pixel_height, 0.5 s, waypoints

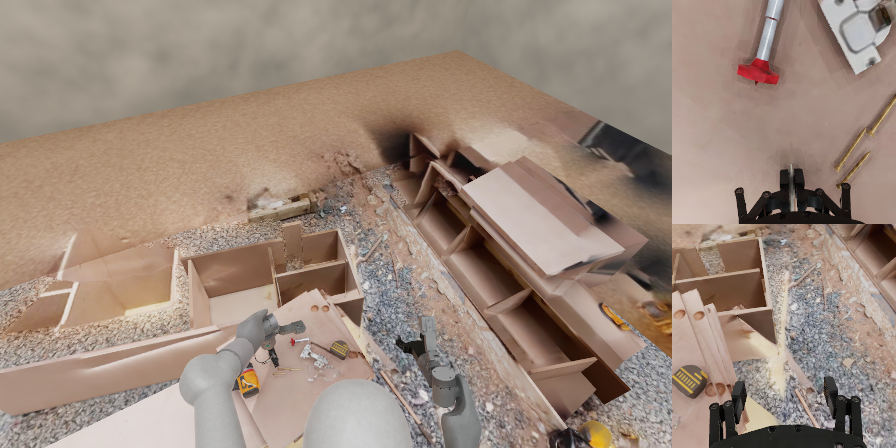R 272 1099 530, -11 58 81, 99 0 13, 70. L -224 1343 562, 0 100 1, 53 0 -85, 5. Camera 1403, 1 72 69, 100 -2 0

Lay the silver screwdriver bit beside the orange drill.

L266363049500504501495
